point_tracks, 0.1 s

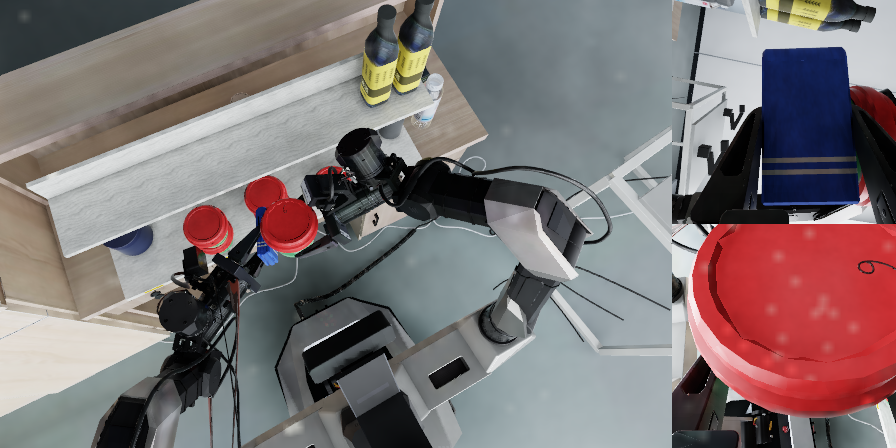R -67 14 736, -85 47 25, -34 -84 43, 75. L -128 28 752, 53 -80 28, -17 -43 -89, 49. Camera 1117, 0 -29 -96
0: (357.3, 198.0, 0.706)
1: (305.0, 256.6, 0.716)
2: (288.4, 209.2, 0.756)
10: (219.8, 299.3, 0.717)
11: (254.9, 231.9, 0.721)
12: (267.8, 247.8, 0.782)

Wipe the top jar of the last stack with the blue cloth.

0: (357.4, 198.2, 0.705)
1: (303.2, 252.1, 0.720)
2: (289.8, 212.9, 0.753)
10: (242.8, 317.6, 0.703)
11: (269.0, 245.8, 0.717)
12: (277.7, 256.2, 0.765)
